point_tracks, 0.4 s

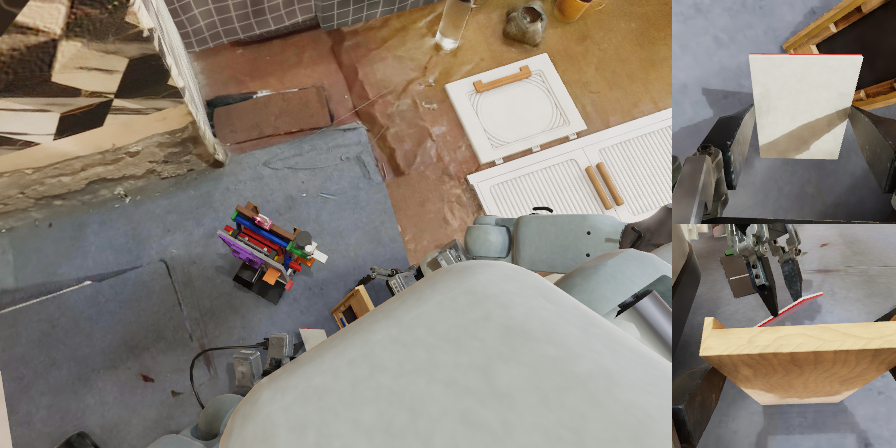R 52 183 1052, -80 50 32, -45 -86 24, 95. L -46 254 1081, 42 -23 88, 89 -6 -45, 59. Camera 1202, 0 -29 -96
0: (411.3, 285.9, 1.013)
1: (374.6, 338.9, 1.038)
2: (348.8, 288.2, 1.065)
10: (285.3, 372.7, 0.975)
11: (331.1, 345.8, 1.063)
12: (298.1, 344.0, 1.098)

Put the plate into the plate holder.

0: (411.2, 285.9, 1.013)
1: (373.2, 336.3, 1.039)
2: (350.0, 290.8, 1.064)
10: (284.2, 372.2, 0.990)
11: (331.9, 346.7, 1.069)
12: (305.1, 336.7, 1.101)
